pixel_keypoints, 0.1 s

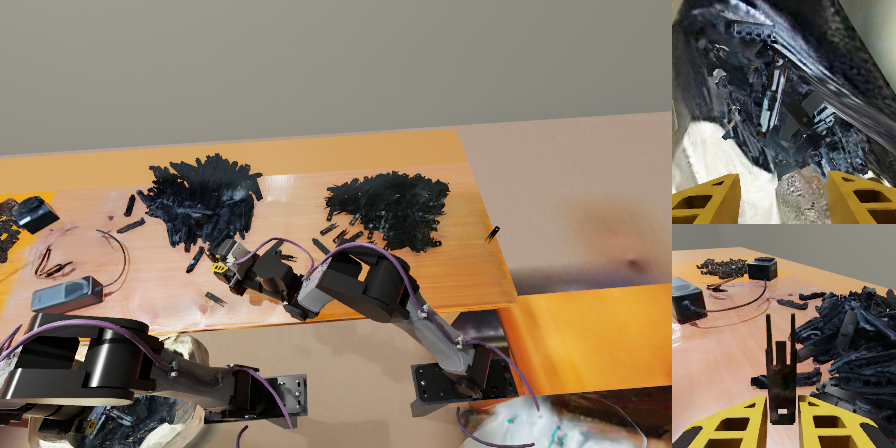R -276 90 843, -91 -29 30, 41 -77 49, 11. L -490 375 732, 3 54 84, 11 -84 54, 39. Camera 826, -2 -54 -84

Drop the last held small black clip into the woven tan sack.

R426583500381562503386552497 L213711431267704443248758437
